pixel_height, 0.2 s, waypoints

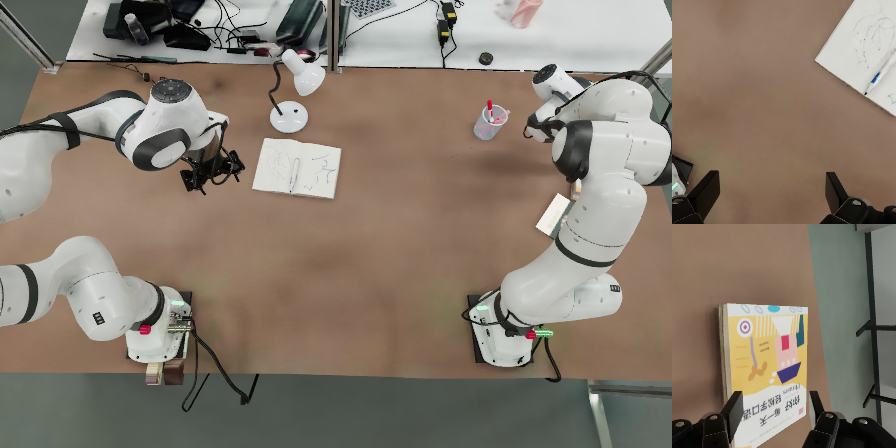R 860 1057 733, 75 64 -16, 62 -77 -16, 60. L -291 916 472, 2 100 -3, 90 0 44, 89. Camera 1216, 2 93 37, 100 -2 0

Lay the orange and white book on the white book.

R587142169498503504501 L221186300501499500500
